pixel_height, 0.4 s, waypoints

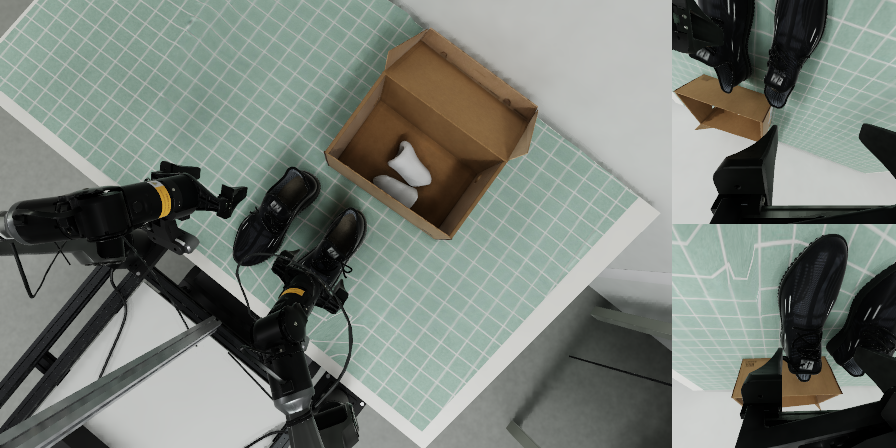R -39 731 -47, 21 91 35, -82 -3 57, 99. L -214 639 114, 39 85 34, -89 26 38, 99. Camera 861, 0 100 6, 100 0 0

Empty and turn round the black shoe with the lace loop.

R316278149496502499501 L218184222500500500501
